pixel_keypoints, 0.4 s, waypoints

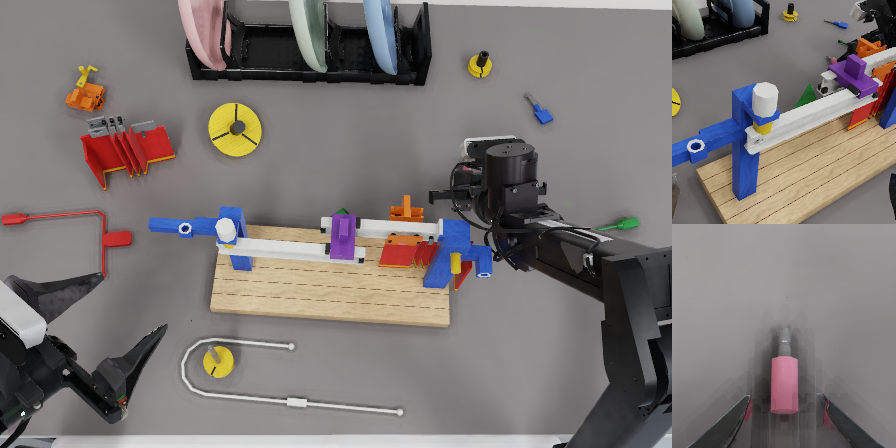R 214 -69 954, -8 -35 93, 100 -5 6, 27. L -205 81 591, 58 -47 67, 79 52 -32, 85. Camera 853, 4 -42 -91

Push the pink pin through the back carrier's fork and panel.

R656462518617428515648426516 L174744500330674499253578501
